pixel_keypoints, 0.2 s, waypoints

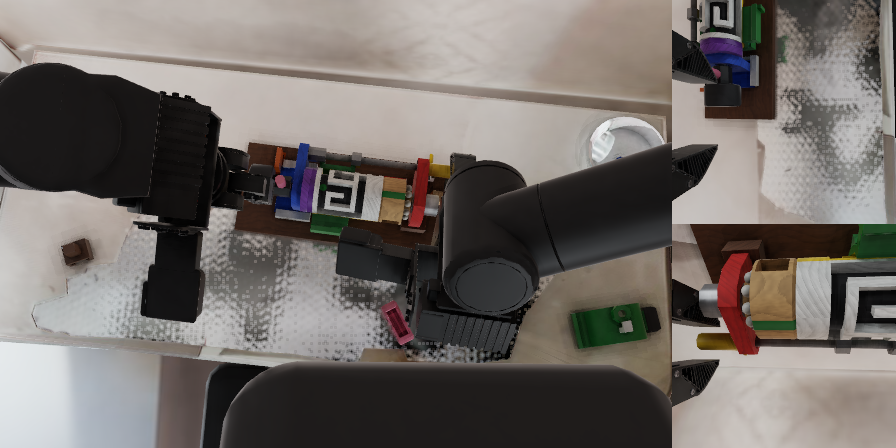R 148 -65 815, 13 -57 81, 9 -81 -59, 32. L -118 -39 739, 2 3 100, -99 -12 3, 58. Camera 855, 0 -21 -98

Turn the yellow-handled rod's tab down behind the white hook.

R621525515618453507625406507 L370432500357441500430454500
